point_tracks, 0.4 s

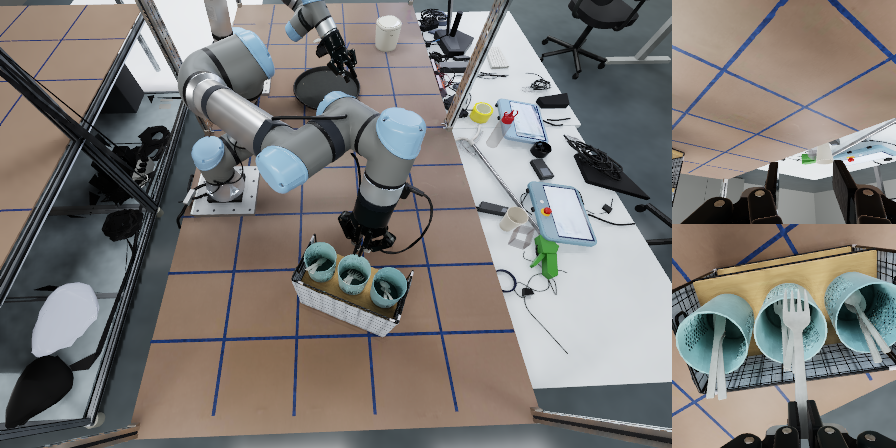R 54 60 665, -15 67 72, 85 46 -25, 9. L 61 -605 1191, 50 80 33, 73 -59 33, 40. Camera 1022, 0 -48 -88
0: (371.7, 213.7, 0.578)
1: (353.8, 246.9, 0.669)
2: (364.8, 253.0, 0.662)
10: (336.4, 48.5, 1.151)
11: (356.0, 74.5, 1.201)
12: (345.5, 80.7, 1.181)

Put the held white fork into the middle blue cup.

0: (360.2, 226.0, 0.560)
1: (343.8, 259.0, 0.650)
2: (351.3, 263.8, 0.644)
10: (336.4, 48.4, 1.151)
11: (356.0, 74.5, 1.201)
12: (345.5, 80.7, 1.181)
